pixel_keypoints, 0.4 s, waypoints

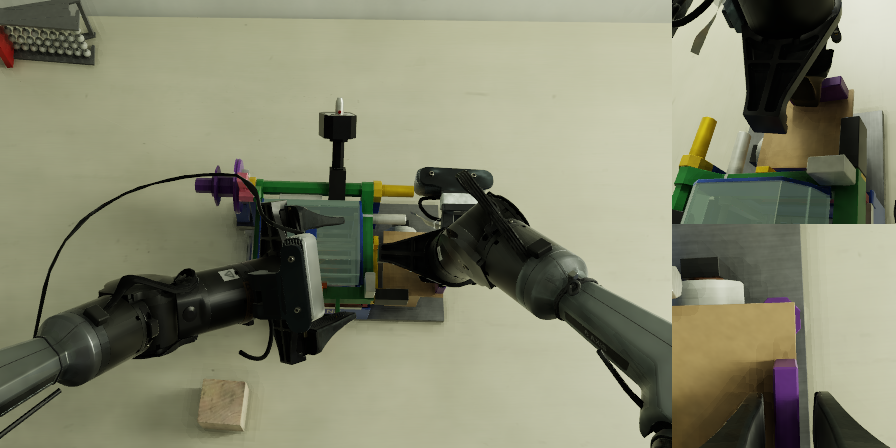R 127 46 824, -2 16 99, 100 6 1, 23. L 0 50 737, 77 -14 63, 12 99 8, 99. Camera 849, 4 -42 -91

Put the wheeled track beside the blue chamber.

R637532434593551444634554444 L390531509499563507465400506
